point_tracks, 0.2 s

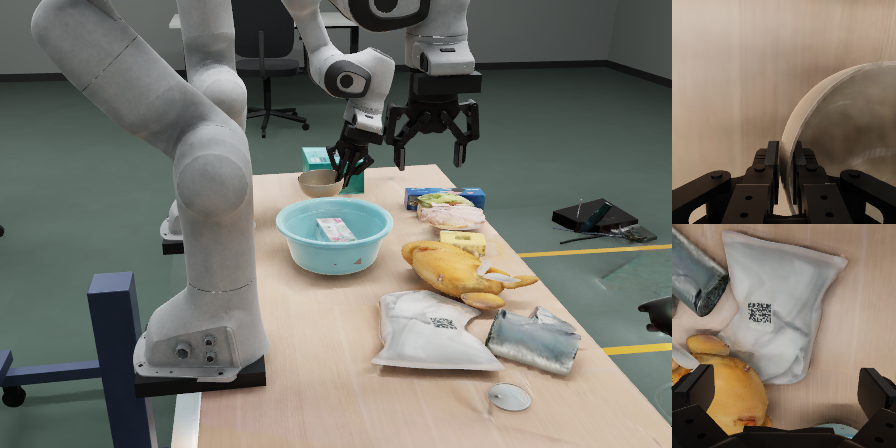R 148 -95 1003, 1 90 43, -99 7 -12, 85. L 16 -112 1626, -28 89 35, -94 -19 -28, 7. Camera 658, 1 -91 -41
0: (433.5, 88.6, 0.951)
1: (461.5, 162.0, 1.009)
2: (396.9, 165.9, 0.997)
10: (355.9, 136.3, 1.584)
11: (337.1, 179.1, 1.622)
12: (347.0, 181.3, 1.630)

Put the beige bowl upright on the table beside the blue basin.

10: (356.8, 145.6, 1.595)
11: (339.4, 188.2, 1.635)
12: (346.7, 189.8, 1.640)
